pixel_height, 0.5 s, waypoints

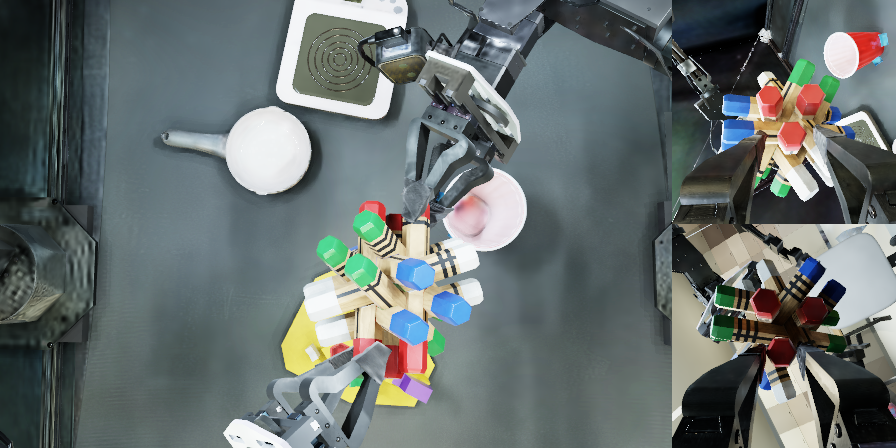R 40 524 44, -52 8 -85, 44 88 -19, 22. L -6 502 -70, 70 48 53, -45 87 -19, 35. Camera 863, -5 100 7, 100 6 0

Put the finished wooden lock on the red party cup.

R419215339500500500478 L364358361500501499465
